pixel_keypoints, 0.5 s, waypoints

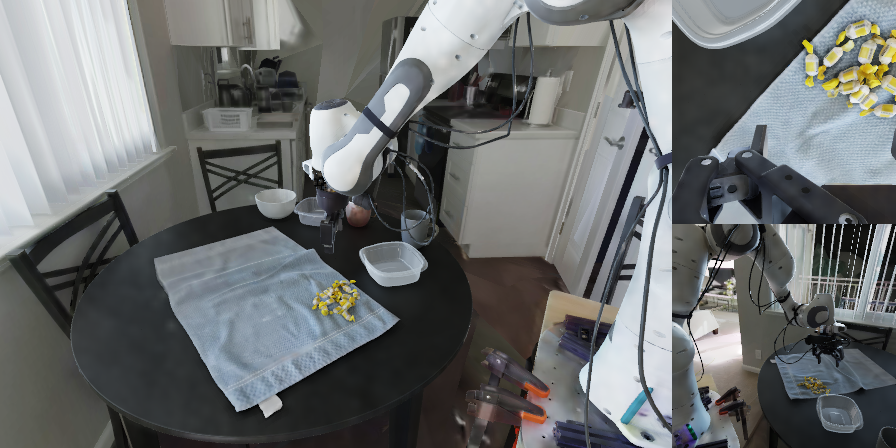R -5 43 900, 2 80 60, -23 59 -77, 88. Camera 567, 0 -91 -42

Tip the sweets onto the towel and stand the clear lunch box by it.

R499456483504500482494537489
